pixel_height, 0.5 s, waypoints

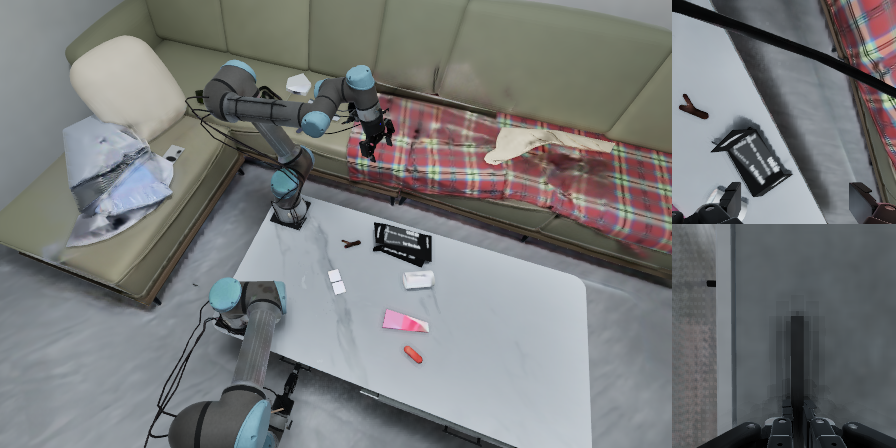R -156 1396 119, 34 3 94, 1 -100 3, 11. L 168 878 791, 33 93 -13, 69 -15 71, 88. Camera 1453, 0 87 49, 100 0 0

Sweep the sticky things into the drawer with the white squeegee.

R295374057500500500489 L382149562513524504500
